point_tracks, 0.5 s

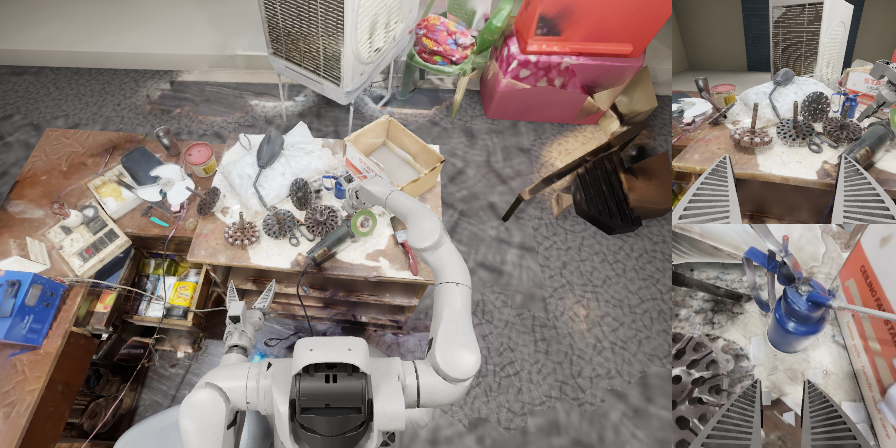R 55 -77 1510, -14 6 99, 86 -49 15, 46. L -260 189 1186, 0 -61 79, 100 -3 -2, 119. Camera 1311, -1 -50 -87
0: (355.3, 201.0, 1.392)
1: (342.6, 208.7, 1.505)
2: (356.8, 200.7, 1.515)
10: (245.8, 314.9, 1.091)
11: (275.1, 283.7, 1.184)
12: (231.1, 284.7, 1.187)

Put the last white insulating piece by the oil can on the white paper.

0: (352.5, 201.4, 1.390)
1: (337.9, 209.5, 1.500)
2: (352.4, 201.9, 1.515)
